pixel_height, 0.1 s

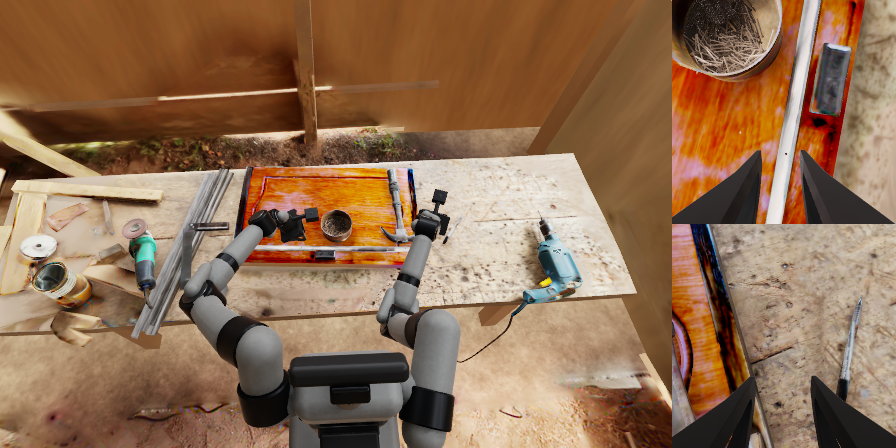R 327 1125 706, 23 74 63, 94 -2 -33, 38. L -124 1117 638, 43 90 8, 17 1 -99, 27. Camera 1234, -1 85 52, 100 1 0

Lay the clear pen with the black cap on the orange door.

R439222101504512499499 L291236124499500499501
